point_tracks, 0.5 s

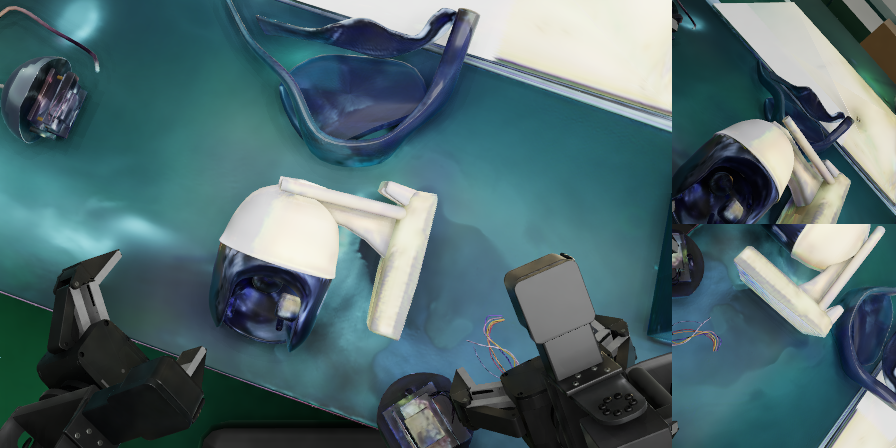R 157 106 739, -14 -23 96, 92 -39 4, 107. L -151 61 748, 33 -60 73, 56 75 36, 107. Camera 920, 0 -19 -98
0: (577.9, 409.5, 0.624)
1: (452.7, 377.9, 0.737)
2: (587.7, 319.1, 0.742)
10: (86.8, 398.1, 0.660)
11: (206.5, 345.3, 0.771)
12: (114.0, 240.1, 0.725)

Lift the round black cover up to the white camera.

0: (516.2, 446.4, 0.644)
1: (408.1, 434.4, 0.758)
2: (534.1, 367.1, 0.767)
10: (123.3, 436.2, 0.649)
11: (231.6, 386.3, 0.766)
12: (164.4, 272.8, 0.712)
